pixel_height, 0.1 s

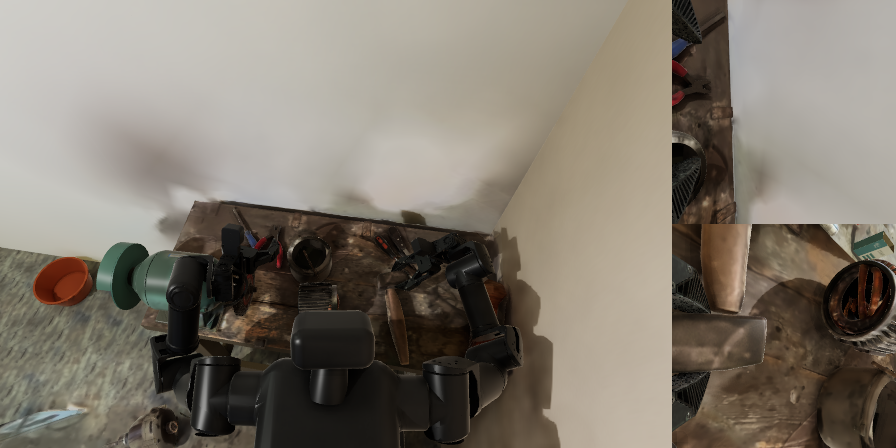R 179 1259 583, -68 72 -13, -18 1 98, 47. L -240 1030 631, 19 48 86, 98 0 -22, 95. Camera 1297, -1 84 54, 100 1 0

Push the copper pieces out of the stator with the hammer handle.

R394279042501500501456
